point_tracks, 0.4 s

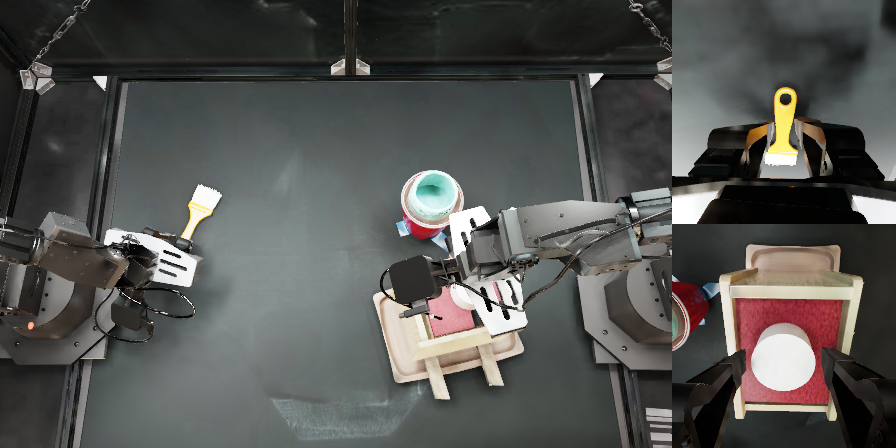R 179 83 782, 1 33 94, 25 91 -33, 59. L -258 30 994, 16 -9 98, -94 -31 13, 19. Camera 959, -2 -33 -94
0: (495.1, 262.5, 0.669)
1: (463.4, 259.5, 0.795)
2: (483.1, 317.0, 0.769)
10: (146.0, 251.7, 0.876)
11: (169.7, 238.3, 0.996)
12: (191.0, 245.7, 0.991)

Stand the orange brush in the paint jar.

0: (495.1, 262.6, 0.669)
1: (463.2, 259.1, 0.795)
2: (483.2, 317.5, 0.768)
10: (145.7, 251.1, 0.878)
11: (169.0, 238.4, 0.999)
12: (193.0, 247.4, 0.993)
